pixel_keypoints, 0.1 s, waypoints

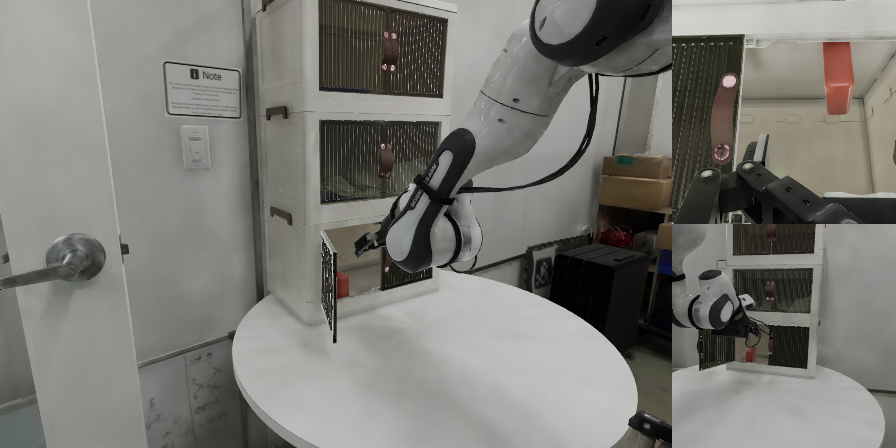R 91 69 969, -35 45 82, -89 12 -45, 87. Camera 486, 0 -97 -23

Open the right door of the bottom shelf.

R557514515551539513516547516
